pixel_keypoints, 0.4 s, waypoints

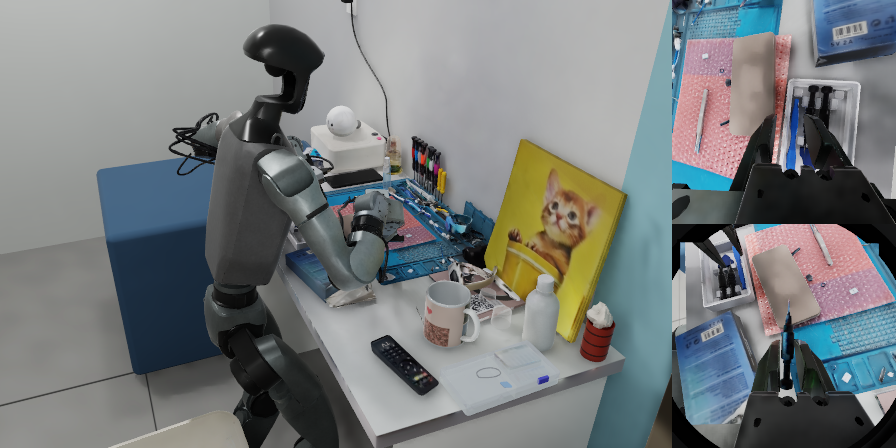R 73 39 1327, -16 32 93, 99 5 15, 14. L -40 -20 1453, 40 92 2, -87 39 -29, 30. Camera 739, 0 -87 -49

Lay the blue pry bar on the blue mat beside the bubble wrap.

R547498499530524500539524499 L463419500475493501491483499
